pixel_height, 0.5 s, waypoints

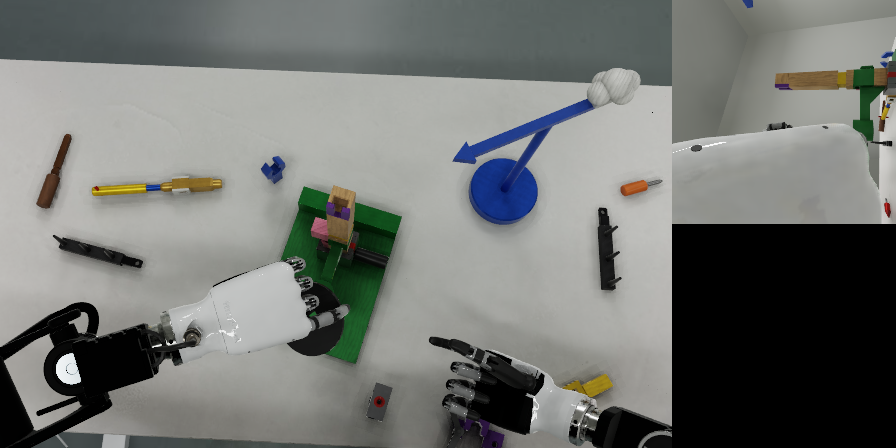R 124 802 107, -68 -38 63, -33 92 20, 42, tips -42 124 185, -41 182 195, -48 131 147, -67 136 137, -87 143 129. L -27 784 132, 50 86 9, 84 -51 17, 83, tips 16 87 193, 14 193 196, 28 130 154, 49 134 148, 71 139 144. Camera 956, 0 96 30, 100 0 0

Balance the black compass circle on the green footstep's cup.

R377343151449499536508t500500500 L312318172500500500454t500500500i500500500m500500500
